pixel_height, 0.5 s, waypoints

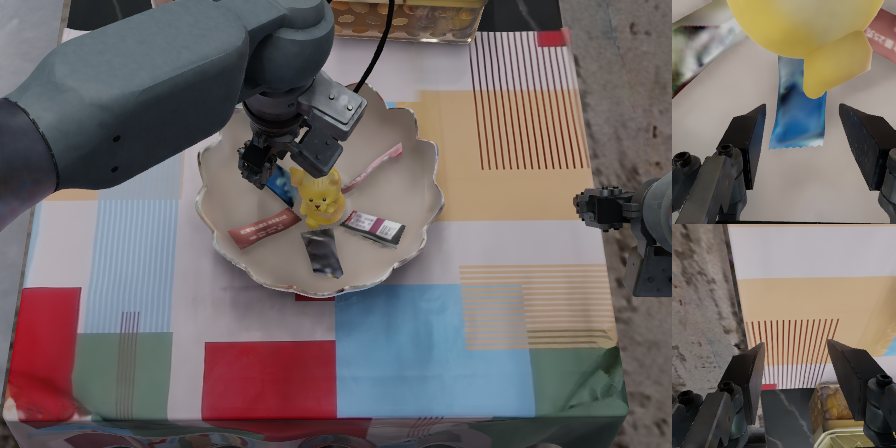R 292 724 331, -7 89 46, -100 -3 -8, 43. L -67 830 418, -9 99 5, -49 0 -87, 47. Camera 868, 2 92 39, 100 -2 0

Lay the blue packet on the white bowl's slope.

R597201144501500499501 L239158108500500500501
